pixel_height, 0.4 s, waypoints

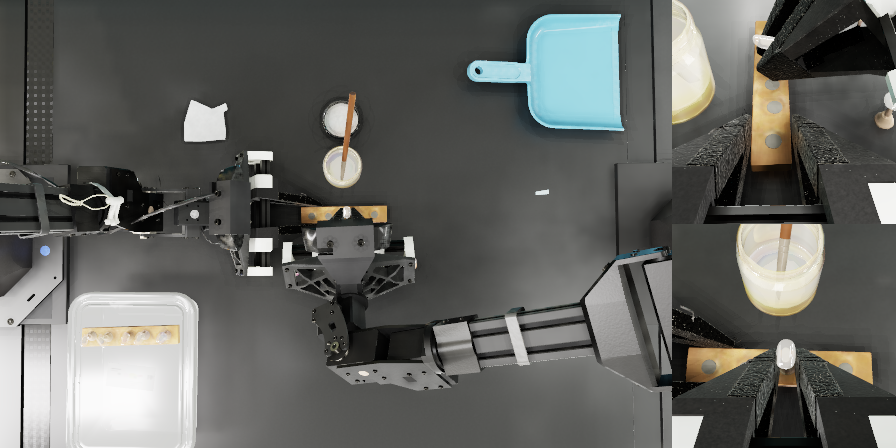R 5 751 34, -2 67 74, 100 -3 4, 10. L -39 765 36, 92 38 0, 0 -1 -100, 20. Camera 778, -1 100 3, 100 1 0

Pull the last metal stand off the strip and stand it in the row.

R351263041499498503494 L313215013500500500480
